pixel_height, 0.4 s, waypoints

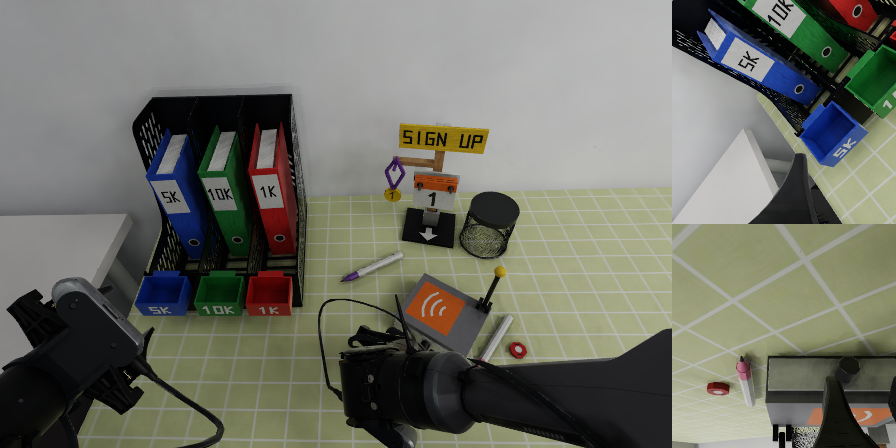R 91 542 226, 34 81 47, -81 0 59, 32. L -263 381 211, 1 54 84, 59 68 -44, 59. Camera 591, -3 74 67, 100 5 0

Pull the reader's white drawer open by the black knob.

R421350019500501500501 L122317210500500500499
